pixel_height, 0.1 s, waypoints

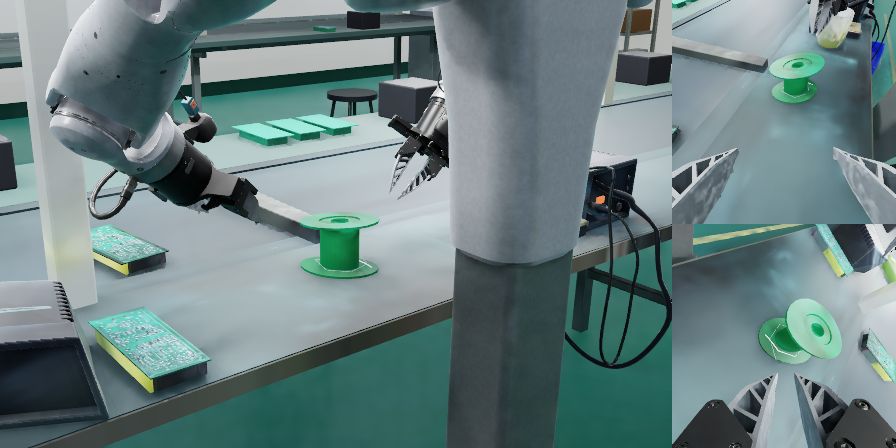R 95 354 1212, -57 71 -41, -81 -57 15, 14. L -137 322 982, 39 67 63, 85 0 -53, 82. Camera 460, 0 32 95, 100 0 0

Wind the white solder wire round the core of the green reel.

R399181120503500497501 L228218137500500500501
